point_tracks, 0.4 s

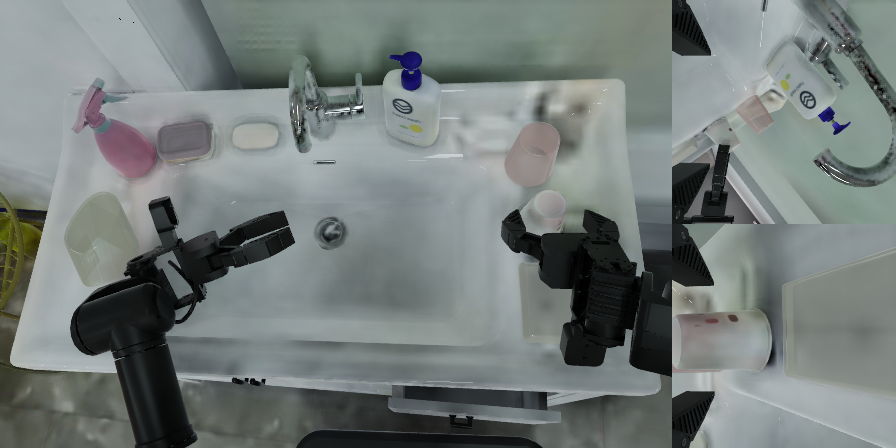R 326 -13 846, 13 -41 90, -99 -1 14, 95. L -67 0 878, 93 -36 7, 17 26 -95, 96. Camera 866, -14 -35 -93
0: (569.1, 251.3, 0.737)
1: (589.1, 215.8, 0.838)
2: (510.4, 215.5, 0.854)
10: (222.0, 251.2, 0.870)
11: (297.3, 234.2, 0.823)
12: (290.2, 215.2, 0.933)

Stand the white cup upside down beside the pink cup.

0: (573.3, 260.4, 0.716)
1: (592.9, 222.3, 0.816)
2: (511.9, 222.3, 0.832)
10: (222.0, 251.2, 0.870)
11: (297.4, 234.2, 0.823)
12: (290.2, 215.1, 0.933)
